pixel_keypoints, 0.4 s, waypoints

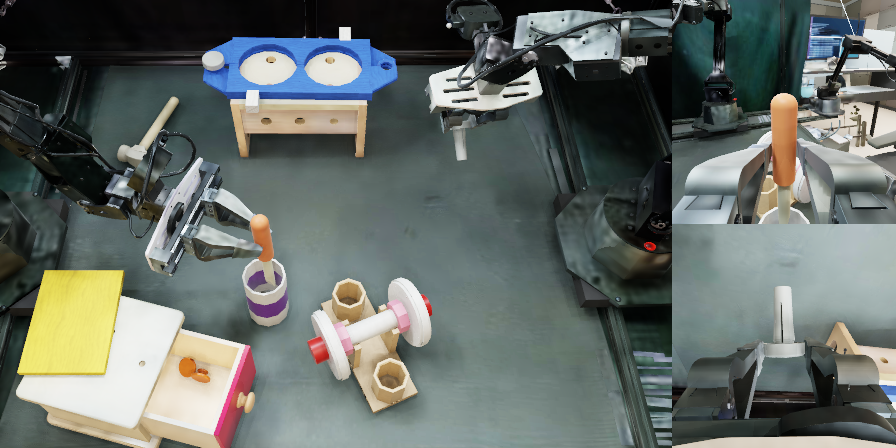R 176 -145 941, -18 26 95, -97 12 -22, 31. L -93 18 787, 95 27 -17, -32 79 -52, 20. Camera 857, 2 -55 -84

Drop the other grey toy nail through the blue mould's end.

R661261455629299462604304462 L335488520417543525425518515
